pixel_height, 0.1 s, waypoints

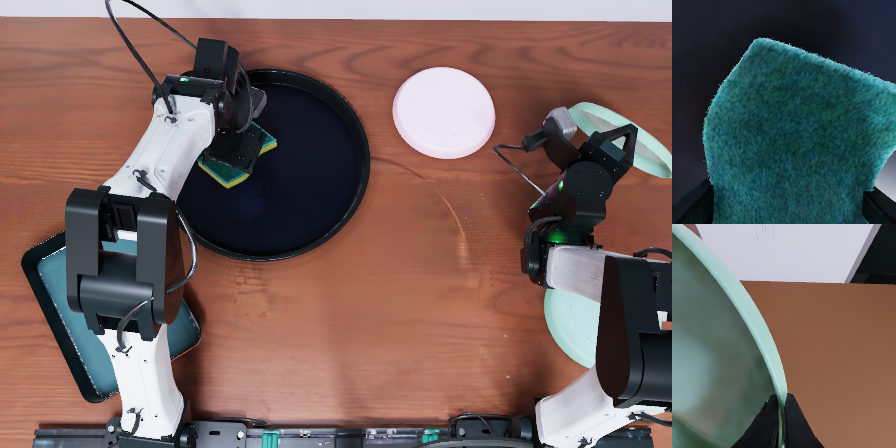R 432 710 397, 70 0 72, -3 -100 3, 4. L -144 836 424, 7 97 21, 93 1 -36, 56. Camera 893, 2 94 34, 100 -2 0

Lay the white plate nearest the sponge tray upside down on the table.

R630132189502500500496 L237159042496501500463
